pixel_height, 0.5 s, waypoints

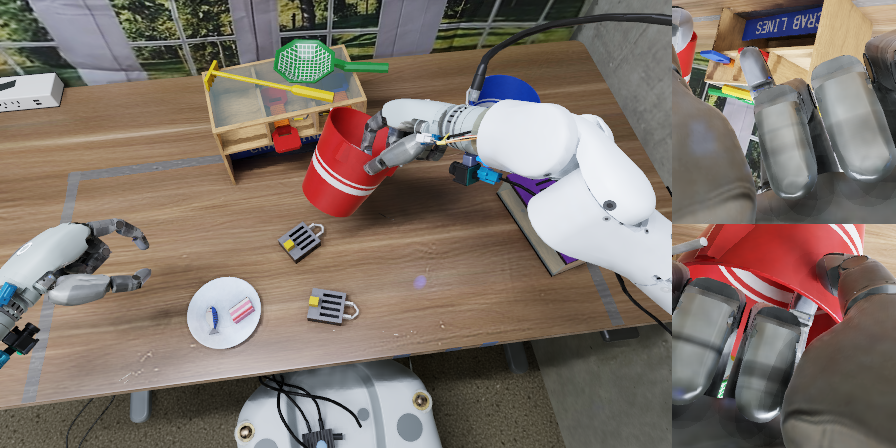R 40 525 376, -45 88 -17, -5 -22 -97, 0, tips -48 -156 227, -47 -163 228, -23 -143 136, -2 -144 133, 17 -150 125. L -280 569 242, 56 81 17, -28 -1 96, 32, tips -79 142 219, -78 183 220, -45 148 126, -24 151 123, -4 157 116. Camera 772, 0 89 47, 100 1 0

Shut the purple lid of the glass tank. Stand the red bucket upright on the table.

R393155218507506479499t500500500i500500500 L151263195497503511506t499498500i499502500
